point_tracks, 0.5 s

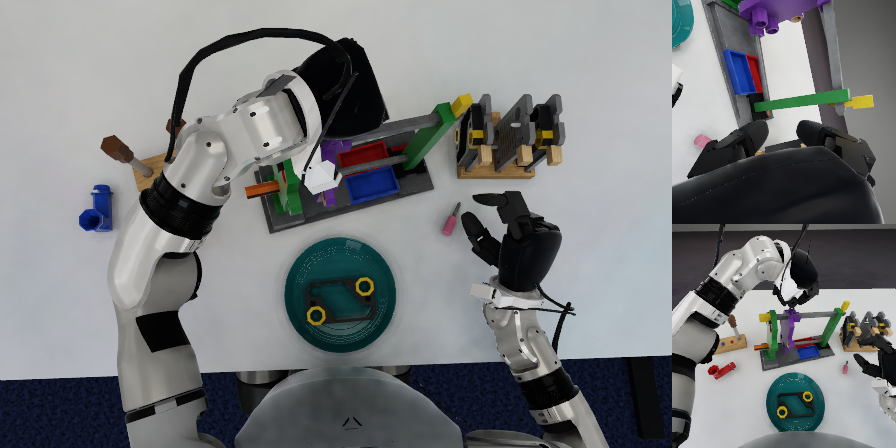R 193 -24 581, -54 -67 52, 15 -68 -72, 28, tips -12 63 125, -13 99 122, -48 41 56. L -6 -116 480, -17 -6 98, 96 -23 16, 28, tips 9 59 124, 10 95 131, 47 35 55. Camera 692, 1 -20 -98
0: (545.1, 269.3, 0.519)
1: (469.5, 218.5, 0.598)
2: (482.8, 194.0, 0.563)
3: (-0.012, 0.063, 0.125)
4: (-0.013, 0.099, 0.122)
5: (-0.048, 0.041, 0.056)
10: (353.0, 97.4, 0.362)
11: (350.6, 118.5, 0.484)
12: (310.0, 126.5, 0.476)
13: (0.009, 0.059, 0.124)
14: (0.010, 0.095, 0.131)
15: (0.047, 0.035, 0.055)

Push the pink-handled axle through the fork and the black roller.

0: (537.7, 277.5, 0.516)
1: (479.5, 227.9, 0.617)
2: (480.4, 202.8, 0.577)
3: (-0.012, 0.064, 0.125)
4: (-0.013, 0.098, 0.122)
10: (365.0, 96.4, 0.364)
11: (345.8, 118.8, 0.484)
12: (326.4, 122.3, 0.479)
